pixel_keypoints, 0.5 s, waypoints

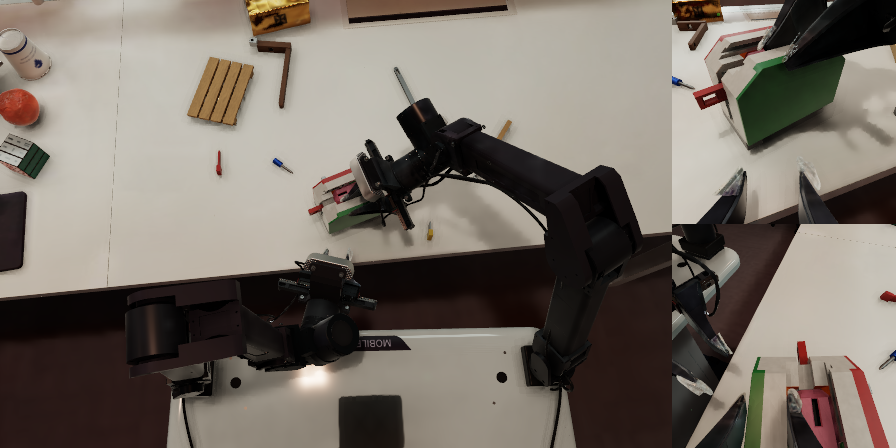R 30 -34 862, -80 46 38, -37 -88 29, 24. L 1 63 882, 22 -77 60, 97 21 -8, 34. Camera 902, -1 -33 -95

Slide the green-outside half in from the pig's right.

R576421499521481503516467495 L485640500516557500485547500
